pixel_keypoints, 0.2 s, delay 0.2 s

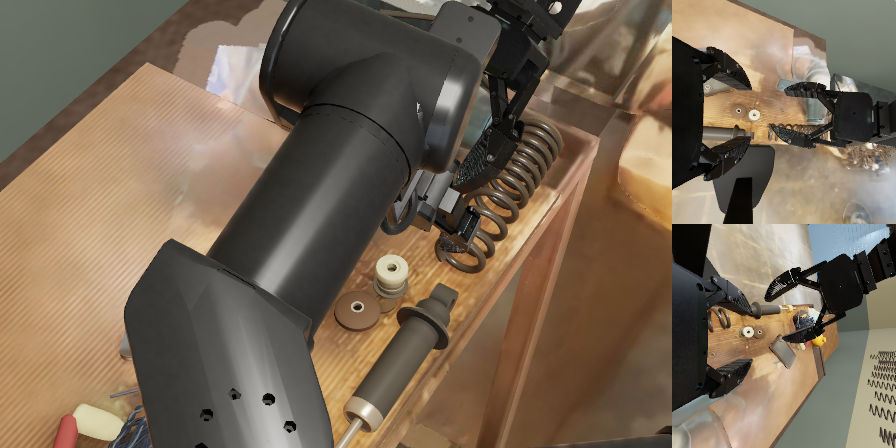R 80 -56 1018, -55 82 15, -66 -54 52, 83. L 59 -9 961, 6 22 97, 89 44 -16, 85. Camera 885, 0 -63 -78

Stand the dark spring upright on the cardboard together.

R670237519647435512562359510 L587413520635515516530435517
